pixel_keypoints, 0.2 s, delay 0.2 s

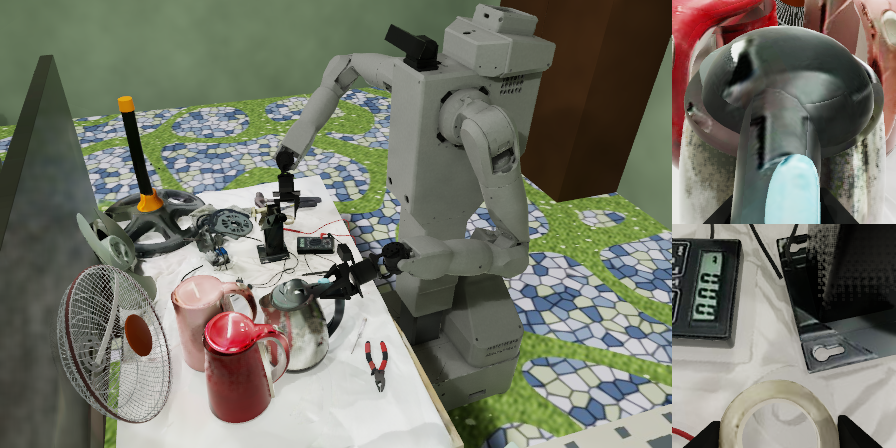R -175 -26 1906, 7 98 -18, -100 6 -7, 47. L -36 171 1342, -91 40 -10, -32 -54 78, 31. Camera 1131, 0 -83 -56

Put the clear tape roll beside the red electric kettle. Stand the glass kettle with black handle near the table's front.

R464434480467482479461482480 L540565510496577521496585538
